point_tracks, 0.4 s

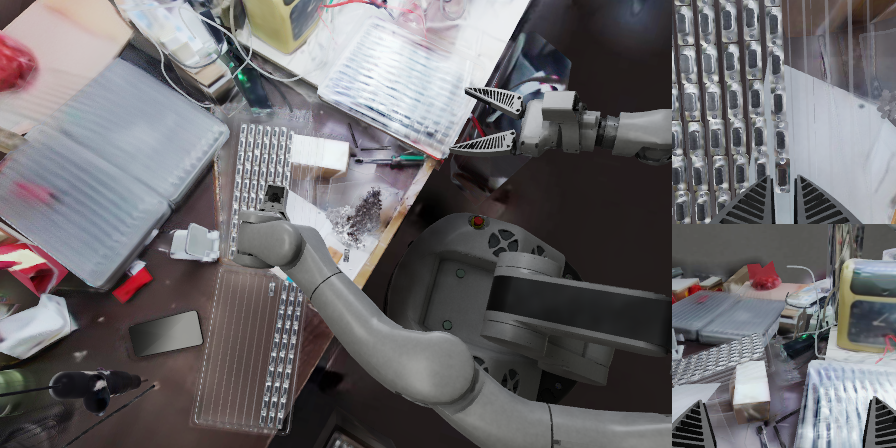R 246 -202 995, -89 -17 41, 29 -92 25, 118. L -123 22 1123, -1 0 100, 99 15 1, 15. Camera 1153, 0 -22 -97
0: (526.8, 125.5, 0.946)
1: (453.9, 151.6, 0.978)
2: (470.1, 89.5, 1.012)
10: (273.8, 234.8, 1.003)
11: (288.1, 235.0, 1.123)
12: (272.2, 232.7, 1.123)

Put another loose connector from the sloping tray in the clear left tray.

10: (274.8, 235.3, 1.006)
11: (288.8, 234.7, 1.126)
12: (272.3, 232.2, 1.125)
